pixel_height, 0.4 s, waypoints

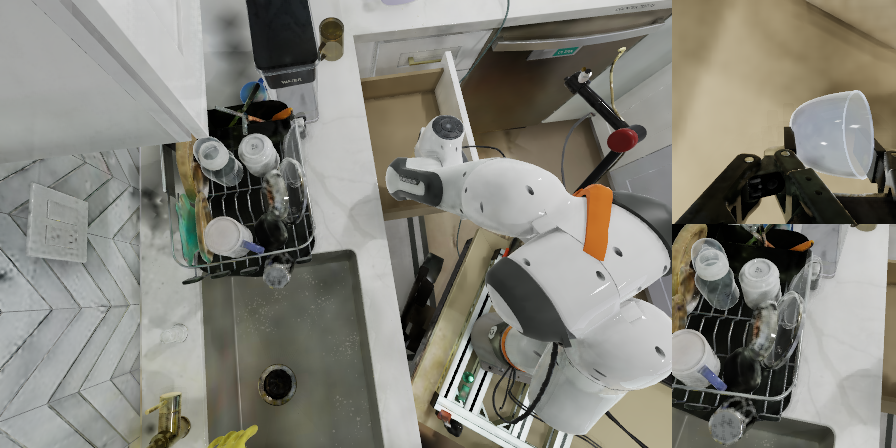R 246 977 344, 1 100 -2, -84 0 -54, 48. Camera 1070, 0 98 21, 100 0 0

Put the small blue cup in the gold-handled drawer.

R414180092502499501461
